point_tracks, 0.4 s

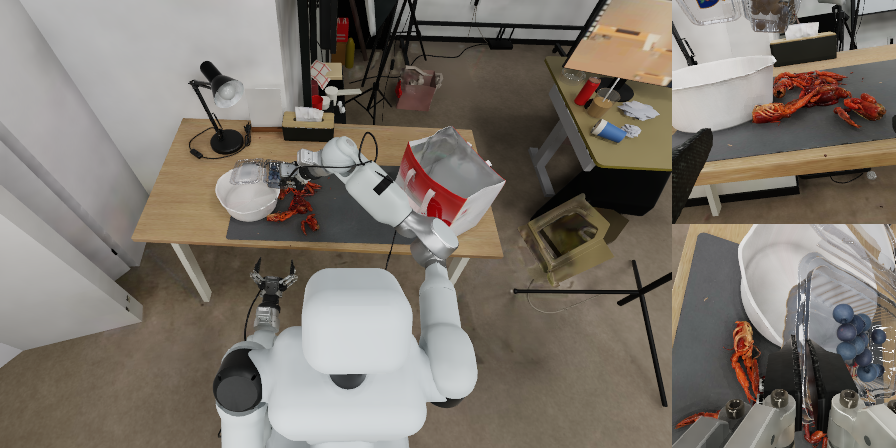R -185 -135 1190, -64 17 75, -6 -98 17, 9. L -199 114 1185, 2 -79 61, 100 7 5, 100. Camera 1151, 2 -56 -83
0: (301.2, 174.3, 1.100)
1: (281.3, 188.1, 1.188)
2: (281.0, 179.9, 1.193)
10: (271.9, 290.3, 1.111)
11: (294.7, 259.1, 1.188)
12: (258.6, 256.7, 1.181)

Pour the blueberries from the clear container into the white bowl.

0: (276.5, 189.7, 1.114)
1: (252.6, 197.7, 1.188)
2: (253.1, 191.1, 1.192)
